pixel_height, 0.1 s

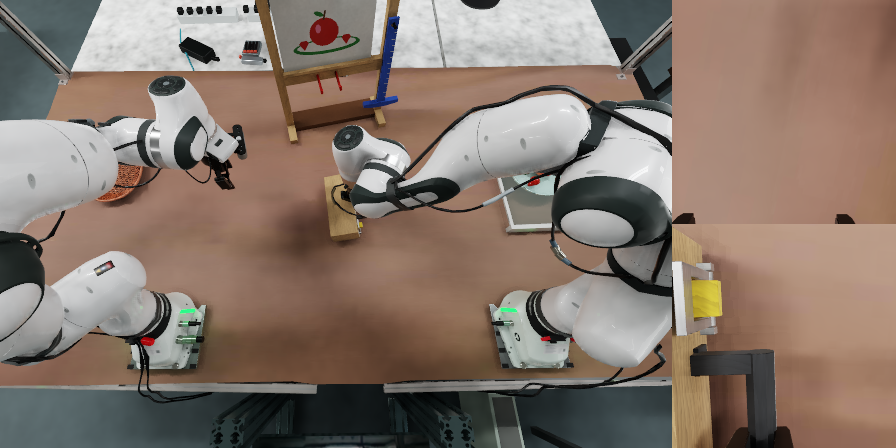R 79 870 416, 18 98 4, 98 -18 11, 14. L -338 775 455, 0 100 0, 23 0 -97, 71. Camera 928, -1 93 36, 100 1 0

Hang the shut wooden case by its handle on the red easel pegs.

R362198081502480480486 L230177154500500500499
